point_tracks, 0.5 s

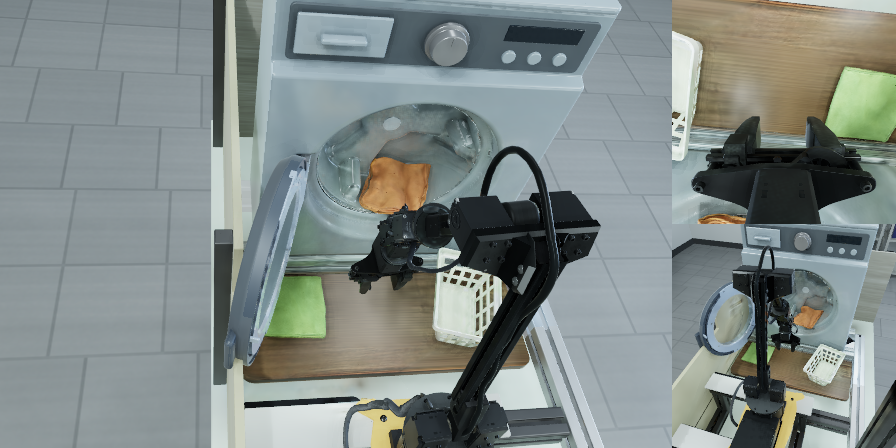R 60 79 877, -18 46 87, -97 9 -24, 43. Camera 813, 16 -61 -78
0: (401.4, 243.9, 0.772)
1: (399.5, 278.0, 0.884)
2: (357.0, 282.8, 0.869)

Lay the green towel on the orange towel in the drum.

0: (372.0, 304.0, 0.764)
1: (354.9, 288.5, 0.886)
2: (315.4, 302.5, 0.863)
